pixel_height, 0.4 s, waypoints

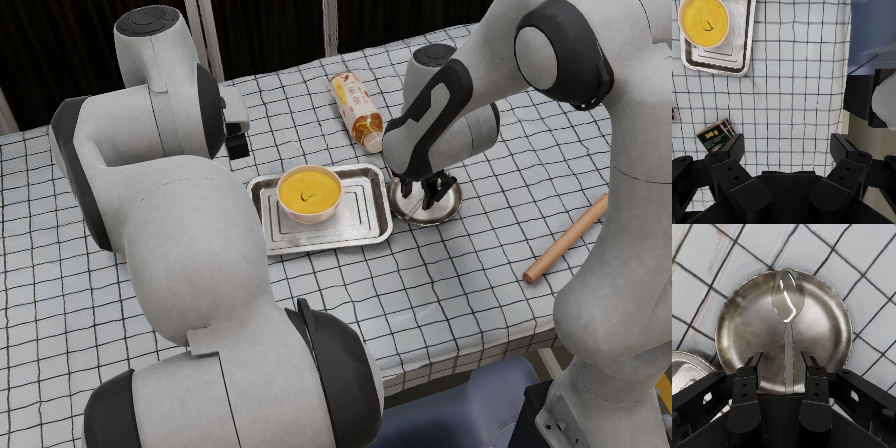R 112 1198 930, -4 100 -3, 78 1 -63, 37. L -215 918 695, 1 100 -2, 27 -2 -96, 85. Camera 1225, -2 81 59, 100 3 0

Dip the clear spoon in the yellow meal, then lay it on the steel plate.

R420169103500500500544
